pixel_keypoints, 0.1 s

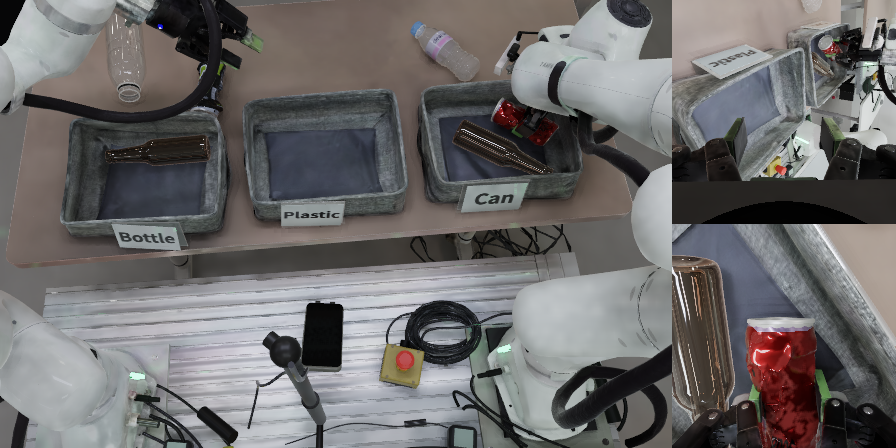R 370 -199 1165, -14 31 94, 52 -79 33, 45. L -146 -281 983, 77 33 55, 62 -20 -76, 66. Camera 1033, 0 -39 -92

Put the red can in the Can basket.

R714308510677378507694333512 L351189501431223497404262501
